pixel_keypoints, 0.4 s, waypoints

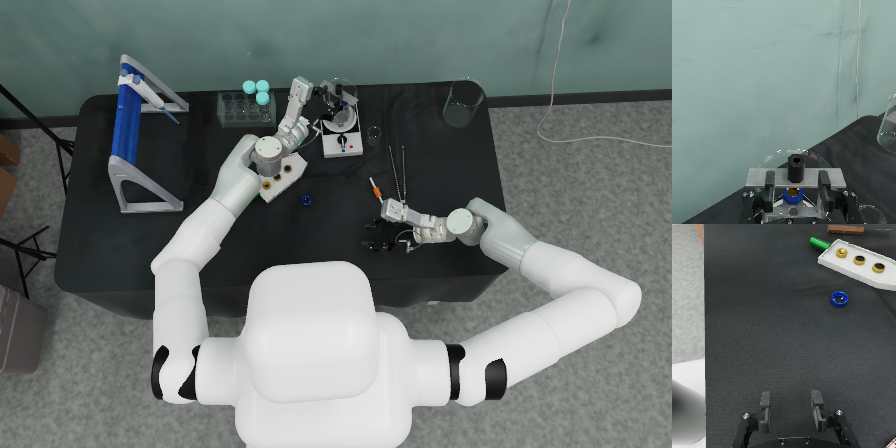R 87 29 1228, -80 8 59, 16 -93 34, 38. L -13 -328 1239, 56 -69 47, 82 53 -20, 41. Camera 1229, 0 -34 -94

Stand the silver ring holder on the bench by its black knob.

R576512500532535499536499501 L474343513512313513490294514
